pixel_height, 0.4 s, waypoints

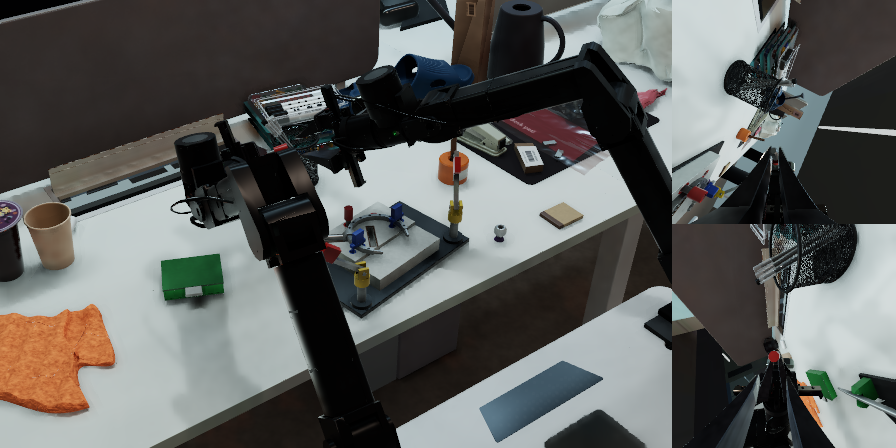R -55 749 1214, -82 43 38, 32 89 -32, 29. L -123 776 1223, 40 18 90, -32 -89 32, 7. Camera 918, 0 60 80, 100 0 0

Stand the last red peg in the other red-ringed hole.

R284149150491503499501 L265156142500500500493
